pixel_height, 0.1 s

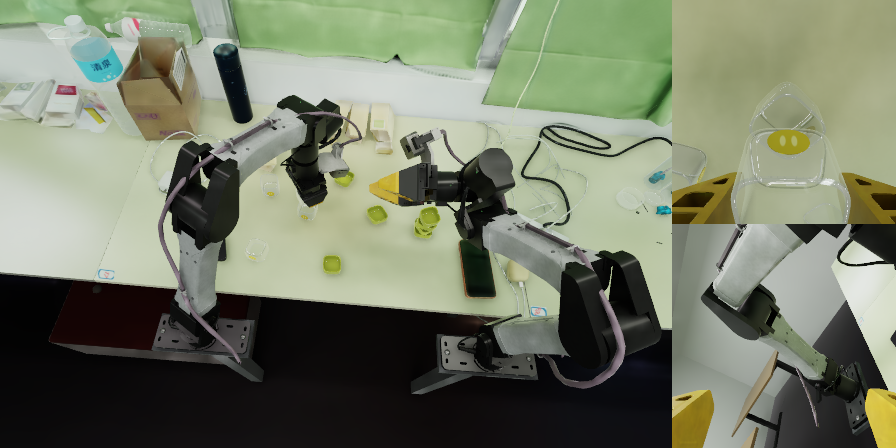R 91 559 382, -100 -7 -4, -9 88 47, 79. L -53 755 495, -1 100 -2, 47 -2 -88, 46. Camera 852, 2 88 48, 100 -2 0

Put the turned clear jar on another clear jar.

R380186292500500500499 L307193092500500500489
